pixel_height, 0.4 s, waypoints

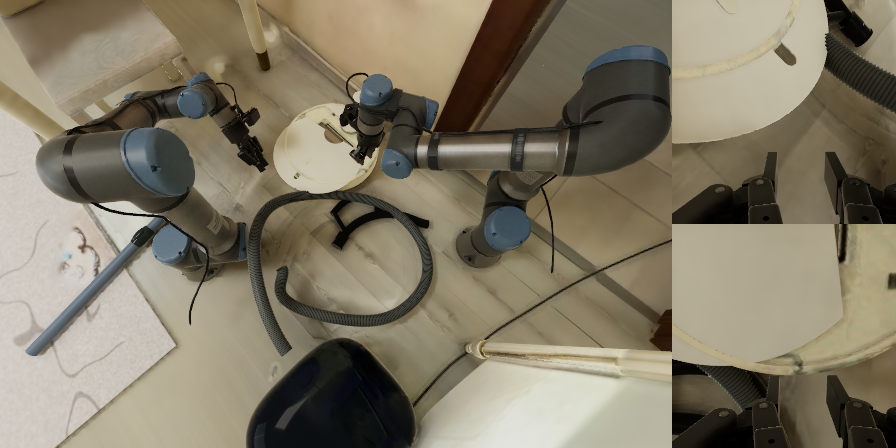R 85 889 554, -2 100 0, 73 2 68, 34. L -264 917 544, 49 71 -50, -6 -54 -84, 34. Camera 1038, -1 94 34, 100 1 0

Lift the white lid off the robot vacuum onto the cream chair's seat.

R365158150500500500501 L266178095471469487501
